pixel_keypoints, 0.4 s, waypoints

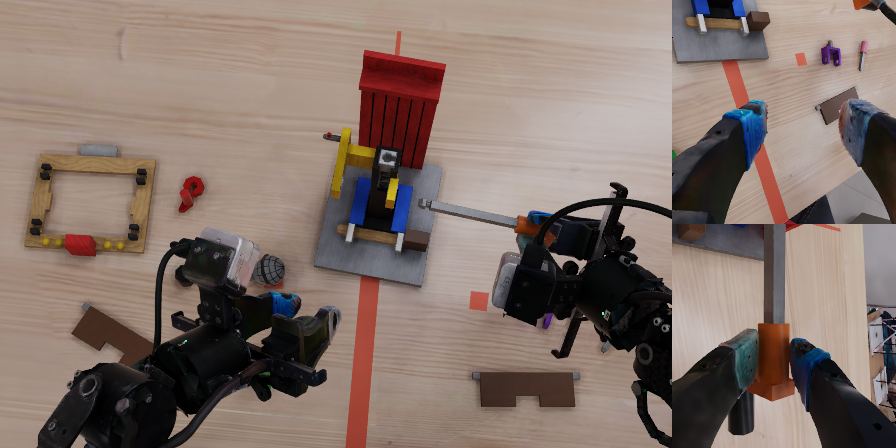R 182 5 826, -39 -46 80, 18 -89 -42, 16. L -20 74 755, 65 -28 70, 76 19 -63, 39. Camera 909, 0 -33 -94

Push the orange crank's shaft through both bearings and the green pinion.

R785597502700513499705485507 L346861579458744572401699552
